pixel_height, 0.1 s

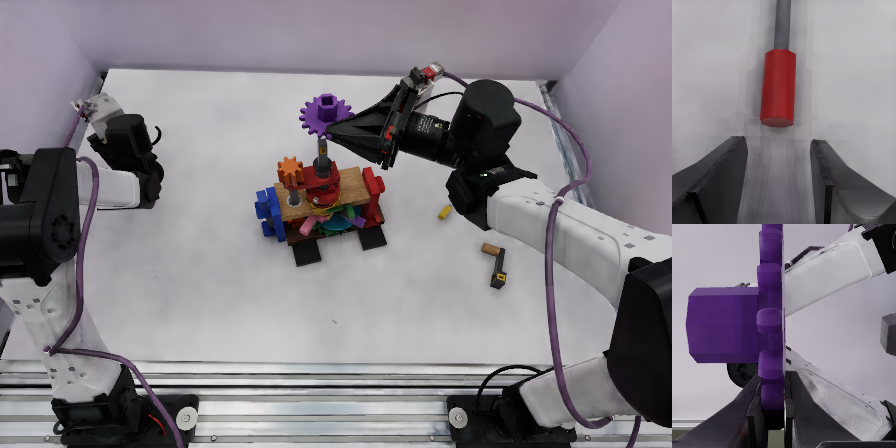R 14 408 357, -93 0 36, 0 100 1, 7. L -434 669 509, -65 33 68, 72 0 69, 29. Camera 704, 3 89 46, 100 -3 0

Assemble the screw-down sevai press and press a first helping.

R332143275499496499493 L123152035500500500499
